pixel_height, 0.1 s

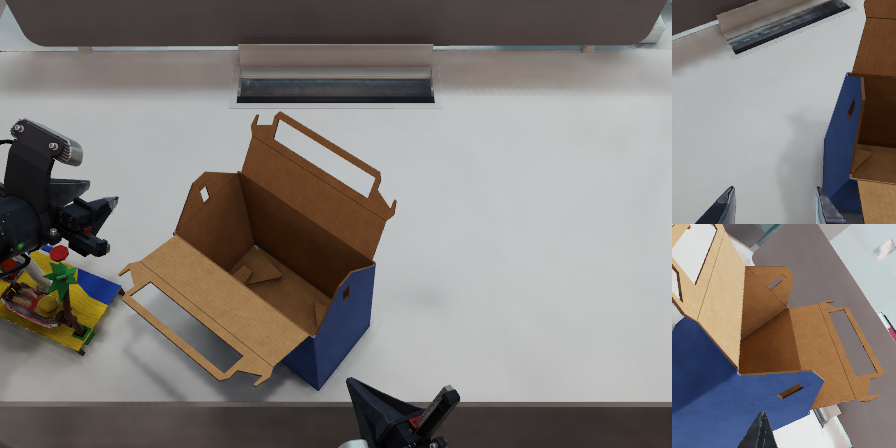R 19 618 194, -56 12 82, 45 -79 42, 0. L -280 588 411, 42 54 73, 86 1 -50, 41. Camera 867, -1 85 53, 100 1 0

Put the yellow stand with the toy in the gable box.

R372390246488501511500 L077205269498499500501
